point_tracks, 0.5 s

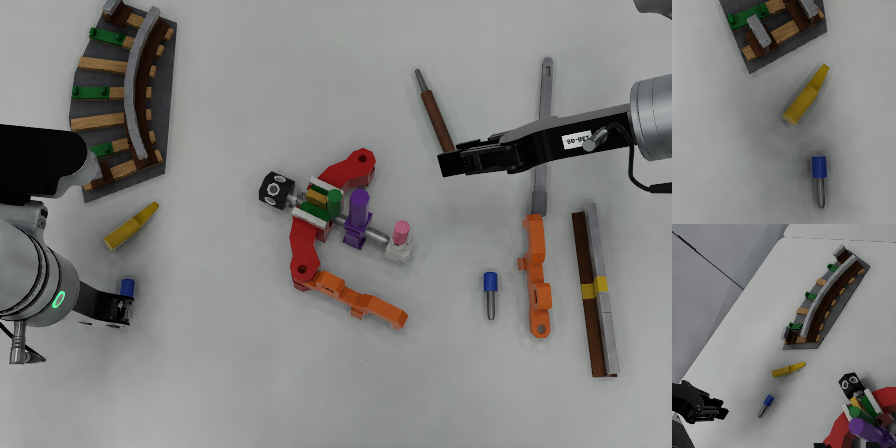R 104 -54 618, -79 13 60, 55 -31 78, 27. L -215 83 701, 1 25 97, 99 11 -4, 19. Camera 790, 0 -35 -93
0: (615.5, 126.9, 0.545)
1: (452.6, 164.7, 0.599)
2: (477.2, 150.3, 0.636)
10: (51.6, 293.2, 0.584)
11: (120.6, 317.4, 0.700)
12: (78.6, 312.5, 0.701)

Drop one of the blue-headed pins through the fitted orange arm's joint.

0: (615.4, 126.8, 0.545)
1: (452.7, 164.4, 0.600)
2: (476.9, 150.3, 0.636)
10: (43.1, 295.7, 0.583)
11: (112.2, 317.9, 0.699)
12: (71.3, 315.4, 0.700)
